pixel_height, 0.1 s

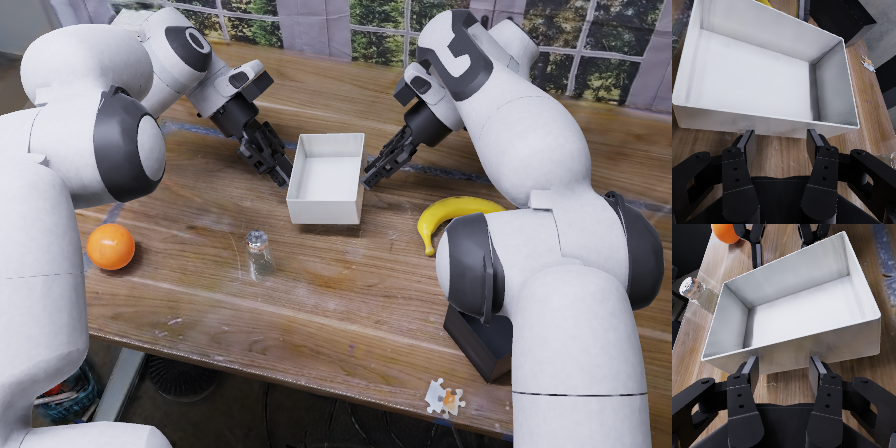R 63 915 782, -68 69 -25, 15 47 87, 45. L -90 932 797, 62 63 -47, -16 -48 -86, 47. Camera 1003, 0 80 59, 100 0 0

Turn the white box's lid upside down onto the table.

R366185063504498500501 L291175065507500500500
